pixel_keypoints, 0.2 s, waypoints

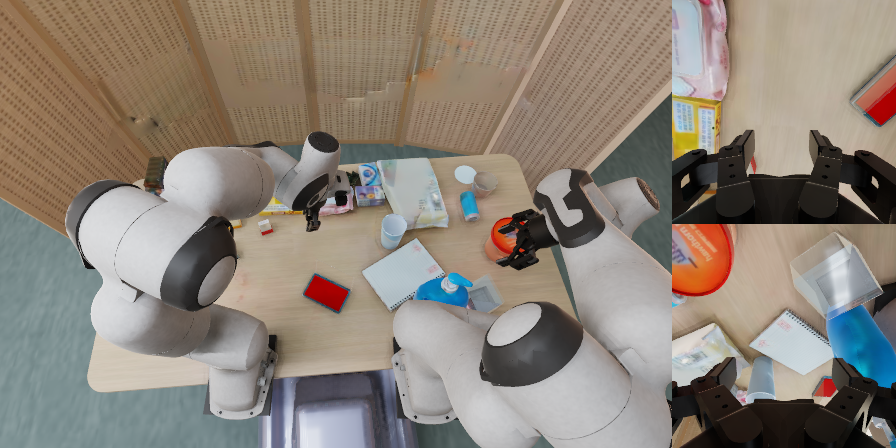R 417 57 948, -44 34 83, -27 83 -48, 85. L -80 -14 1085, -16 50 85, 21 86 -46, 49. Camera 1102, -1 -46 -89

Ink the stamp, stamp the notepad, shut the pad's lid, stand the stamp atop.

R707510500665508500663561500 L457454530457501529454476525
